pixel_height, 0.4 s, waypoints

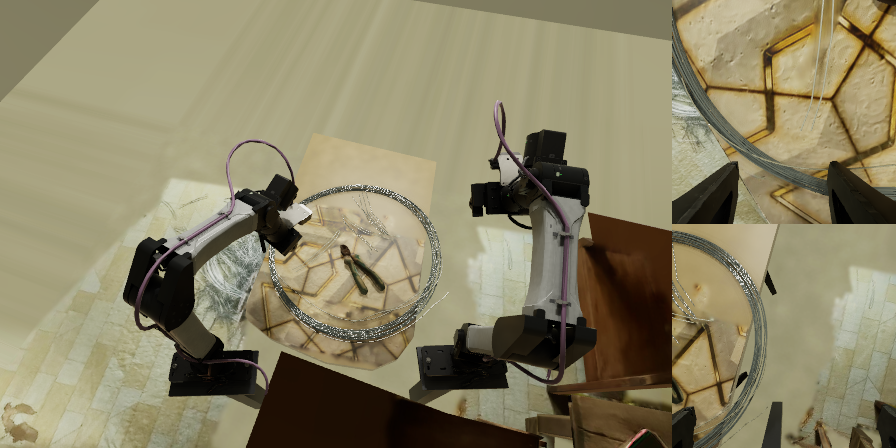R 341 667 462, -2 88 47, 100 1 2, 90. L -147 852 469, 13 97 19, 75 2 -66, 46. Camera 983, -1 85 52, 100 2 0

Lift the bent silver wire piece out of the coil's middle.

L302250079494520501493
